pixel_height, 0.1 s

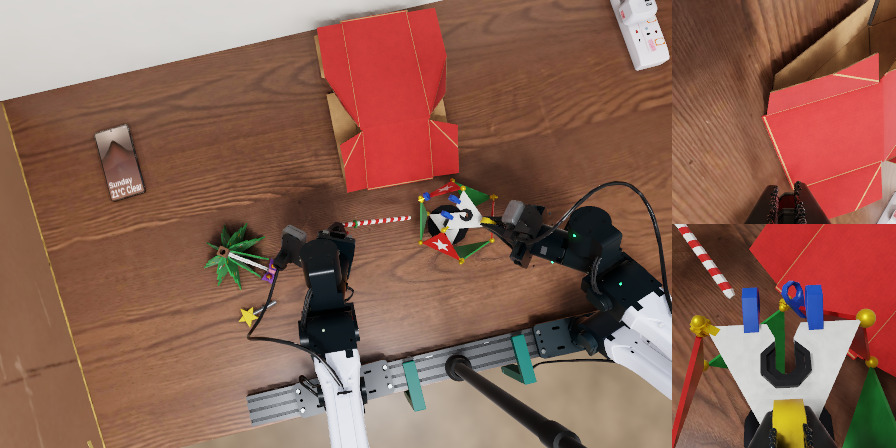R 281 876 114, -77 51 38, 45 0 90, 10. L 3 885 102, 11 69 72, 14 -73 67, 8. Camera 1043, 0 99 13, 100 0 0

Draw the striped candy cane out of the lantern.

R488223168500500500490 L337240125494484476492
